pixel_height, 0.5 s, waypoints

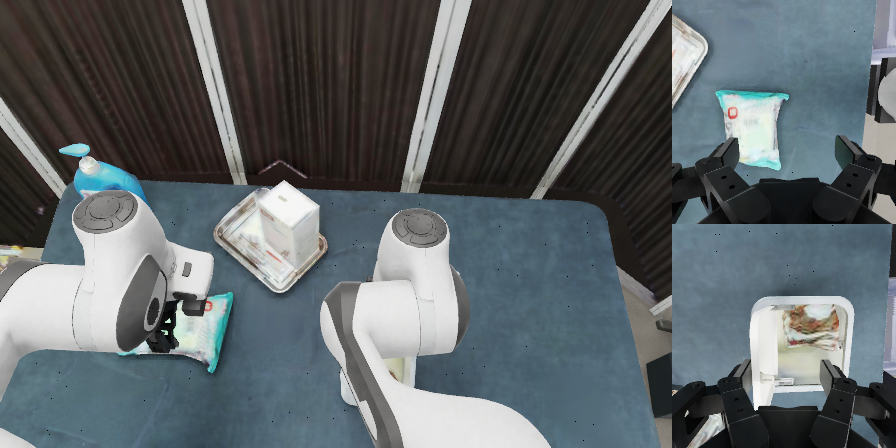R 103 876 288, -2 100 -7, -15 -7 -99, 60. L -253 816 284, -1 100 -3, -6 -3 -100, 85. Camera 1129, 1 87 49, 100 -1 0

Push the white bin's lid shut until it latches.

R382363232502499498499 L178317312
